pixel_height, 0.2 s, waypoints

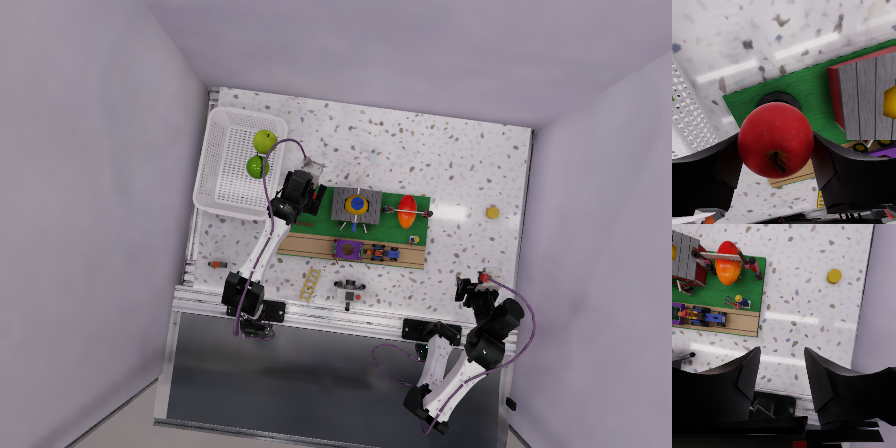R 377 1193 -116, -3 66 75, 100 1 2, 56. L -113 1337 136, 19 91 37, 92 -3 -39, 77. Camera 1429, -1 100 4, 100 1 0

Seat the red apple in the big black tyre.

R470280236500500500499 L305199080498500502493
